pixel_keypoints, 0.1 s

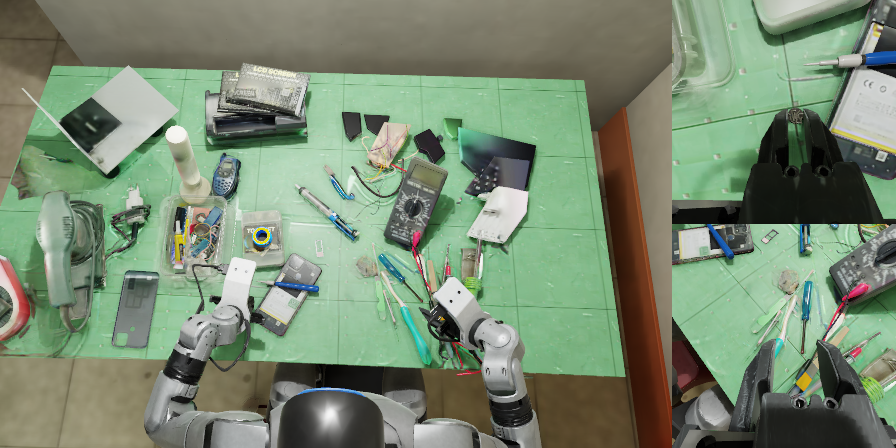R 175 147 967, -54 -28 80, 69 -68 23, 35. L -186 158 1081, 7 -13 99, 99 16 -5, 13. Camera 1091, 1 -31 -95

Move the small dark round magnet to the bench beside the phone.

R642660500583636499604600501 L396640500422616500401610500
